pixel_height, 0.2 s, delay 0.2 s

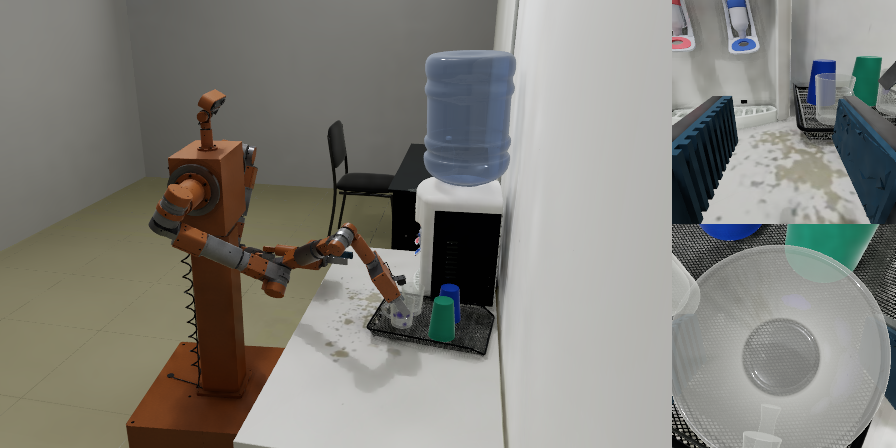R 195 829 1578, 55 83 6, 10 1 -99, 73. L 35 804 1863, 94 -2 -33, -33 0 -94, 46. Base. Camera 922, 0 34 94, 100 0 0

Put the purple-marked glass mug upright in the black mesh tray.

R402307085500500500489 L346258118500500500501 B500500500
